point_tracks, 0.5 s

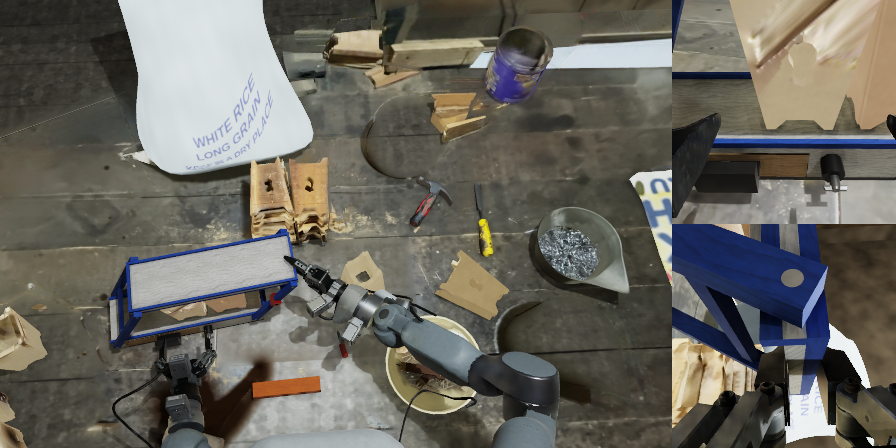R -115 86 1325, -83 -50 24, 0 -43 -90, 16. L -367 272 1356, -19 -69 70, 98 -18 9, 96. Camera 1494, 1 -43 -90
0: (329.8, 286.7, 1.297)
1: (288.5, 263.0, 1.342)
2: (287.4, 257.4, 1.309)
10: (186.1, 378.9, 1.273)
11: (209.6, 330.8, 1.362)
12: (161.8, 340.3, 1.351)

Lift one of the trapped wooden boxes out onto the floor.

0: (310.0, 287.9, 1.275)
1: (268.1, 263.0, 1.312)
2: (267.1, 259.5, 1.292)
10: (186.0, 378.9, 1.273)
11: (209.7, 330.8, 1.362)
12: (161.6, 340.4, 1.351)
